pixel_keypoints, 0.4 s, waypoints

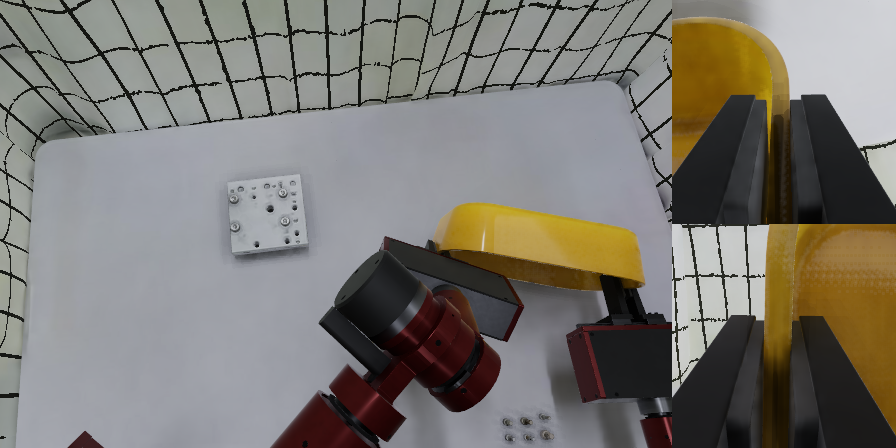R 367 76 617, -3 -89 46, -100 1 -3, 6. L 129 41 621, 12 -26 96, -95 -32 3, 6. Camera 720, 3 -30 -95

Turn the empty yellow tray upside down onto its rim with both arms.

R803721512780582513765582514 L603600516589538511603546511
